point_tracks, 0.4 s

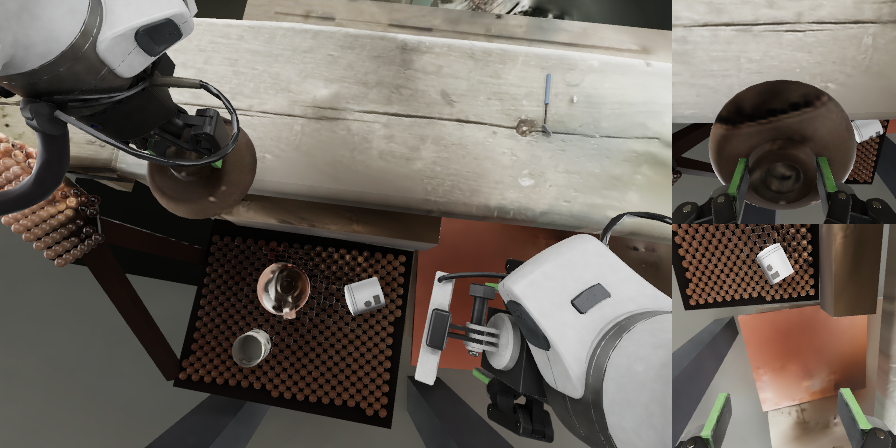R 174 121 371, 0 16 99, 21 -97 15, 91. L -183 -87 407, 3 19 98, 99 12 -5, 63. Camera 800, -2 -19 -98
0: (558.4, 355.1, 0.253)
1: (481.1, 379.7, 0.363)
2: (494.2, 281.7, 0.380)
10: (127.6, 101.4, 0.290)
11: (222.9, 158.1, 0.405)
12: (159.3, 151.3, 0.410)

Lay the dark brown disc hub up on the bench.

0: (414.3, 313.5, 0.393)
1: (413.2, 341.6, 0.500)
2: (398.5, 270.4, 0.520)
10: (108.1, -0.3, 0.330)
11: (184.6, 76.8, 0.446)
12: (155.1, 73.9, 0.448)
